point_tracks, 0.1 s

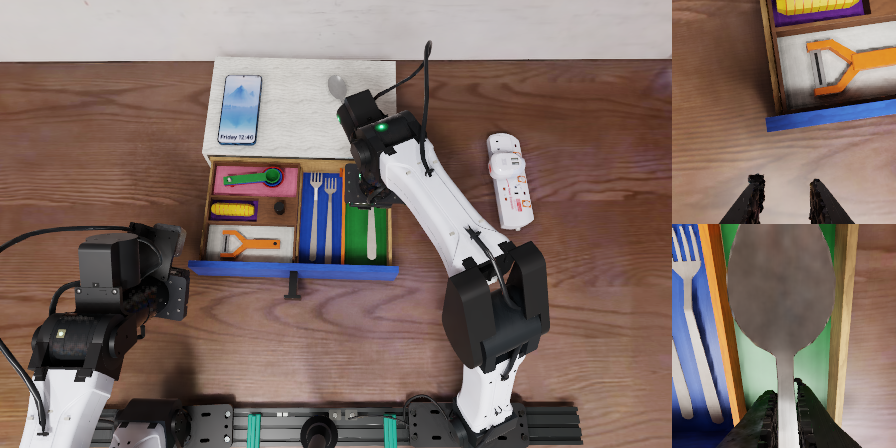R 64 -44 813, -1 25 97, 100 2 1, 9. L -254 83 725, 9 -17 98, 98 17 -6, 21. Camera 866, 1 -32 -95
0: (378.4, 175.6, 0.697)
1: (363.5, 199.3, 0.813)
2: (379.4, 199.7, 0.813)
10: (138.5, 301.3, 0.607)
11: (189.5, 278.2, 0.724)
12: (165.0, 273.7, 0.726)

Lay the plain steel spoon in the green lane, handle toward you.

0: (379.9, 184.2, 0.716)
1: (368.4, 207.2, 0.832)
2: (379.3, 207.5, 0.832)
10: (138.5, 301.5, 0.607)
11: (189.8, 278.3, 0.724)
12: (164.6, 273.7, 0.726)
